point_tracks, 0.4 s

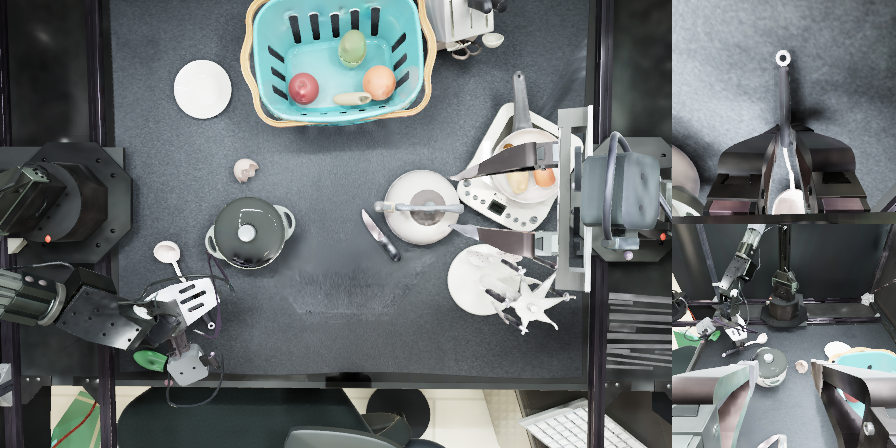R 117 -20 434, -91 -2 42, 1 -100 -3, 40. L -245 122 800, 3 -5 100, -91 41 5, 6. Camera 803, -3 5 -100
0: (609.0, 203.0, 0.384)
1: (460.6, 234.7, 0.435)
2: (461.6, 170.9, 0.433)
10: (166.8, 311.0, 0.681)
11: (187.6, 297.5, 0.801)
12: (201.0, 291.4, 0.800)

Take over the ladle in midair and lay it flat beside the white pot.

0: (609.2, 203.0, 0.384)
1: (460.7, 234.6, 0.434)
2: (461.7, 170.9, 0.432)
10: (164.8, 309.3, 0.685)
11: (186.4, 295.0, 0.805)
12: (196.8, 290.4, 0.804)
